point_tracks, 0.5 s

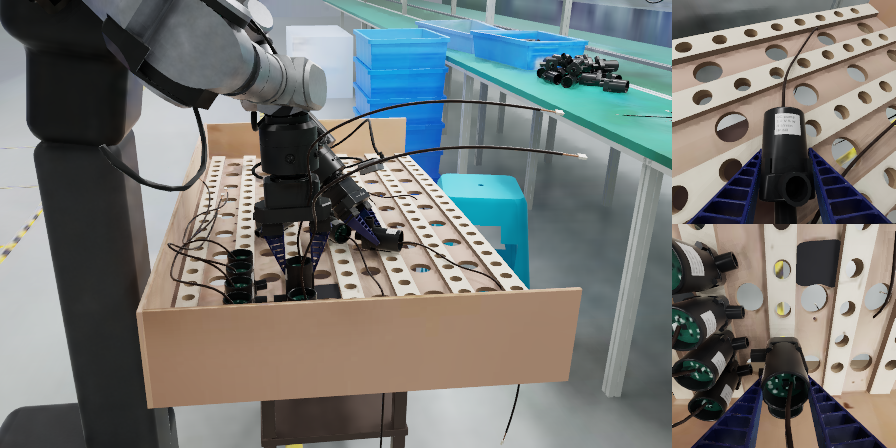R -60 69 1043, 3 93 36, 99 -7 9, 44. L 90 28 1331, 68 72 -13, -37 19 -91, 48. Camera 558, 0 -93 -37
0: (294.6, 196.4, 0.999)
1: (279.1, 268.3, 1.040)
2: (318.5, 265.3, 1.045)
10: (340.0, 195.9, 1.346)
11: (374.5, 241.3, 1.300)
12: (384.8, 234.2, 1.362)

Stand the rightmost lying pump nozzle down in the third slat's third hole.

0: (294.3, 200.8, 1.002)
1: (292.2, 271.3, 1.045)
2: (304.6, 270.4, 1.047)
10: (339.9, 195.9, 1.346)
11: (377.7, 238.9, 1.320)
12: (381.4, 236.4, 1.342)
